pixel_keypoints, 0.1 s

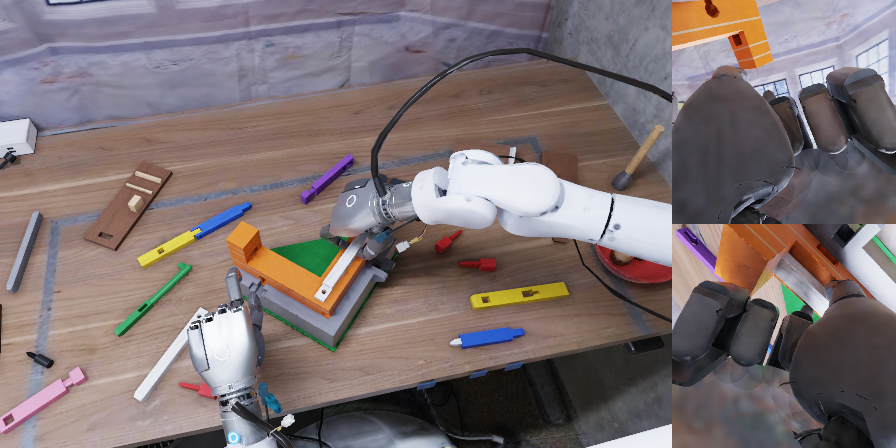R 29 44 907, 5 45 89, 83 48 -29, 22, tips -30 -141 247, -29 -173 248, -8 -135 151, 11 -139 143, 32 -146 135. L -139 99 817, -2 -51 86, -50 -74 -45, 26, tips -21 149 240, -21 183 240, 0 141 147, 18 145 139, 35 150 128. Camera 883, 0 -56 -83

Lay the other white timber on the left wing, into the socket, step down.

R515490500505528501528549499t500500500i500500500 L399677500403582501418609499t500500500i500500500
